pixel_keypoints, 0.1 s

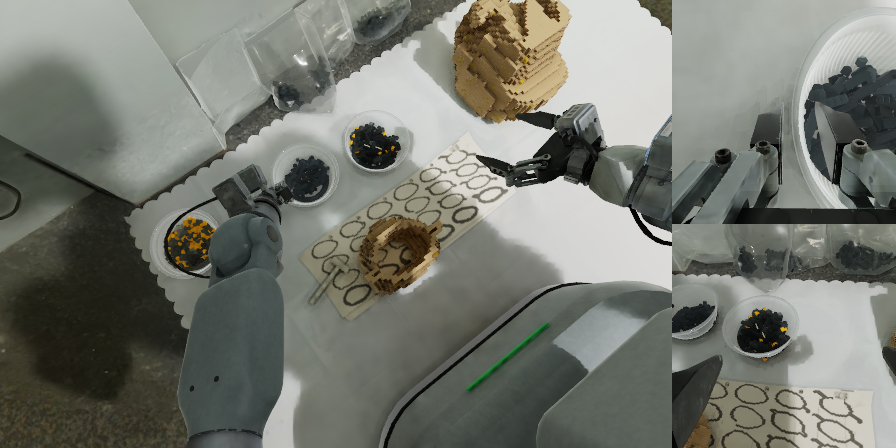R 261 -143 590, -58 -44 69, 71 -69 16, 101. L -125 -83 792, 1 -40 92, 87 -45 -21, 21. Camera 790, 0 -23 -97

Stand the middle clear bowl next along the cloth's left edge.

L432472500446440502438446496
